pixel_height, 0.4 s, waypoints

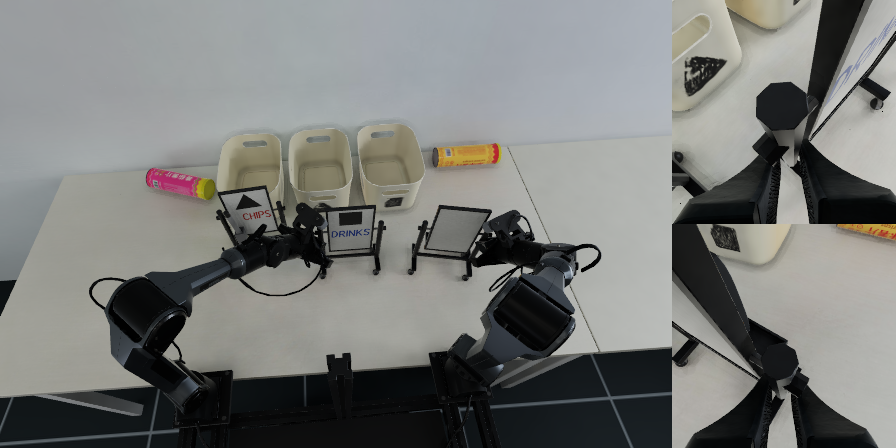R 348 797 454, -28 74 61, 91 0 42, 14. L -66 806 466, 42 77 48, 75 0 -66, 13. Camera 941, -2 84 55, 100 3 0

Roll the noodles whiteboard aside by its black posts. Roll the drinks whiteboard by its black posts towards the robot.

R506239139499494499486 L341232132500505500487
